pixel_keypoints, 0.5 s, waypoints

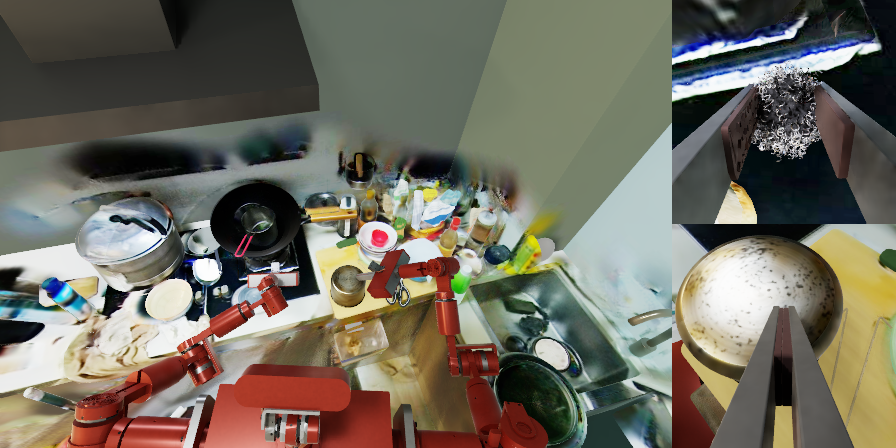R 84 182 1180, -63 20 75, 47 -67 57, 0. L -212 196 1288, -3 7 100, 100 -4 3, 31. Camera 1135, 0 -65 -76

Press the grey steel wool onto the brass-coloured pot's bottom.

R550574500 L446571451459568454448567457
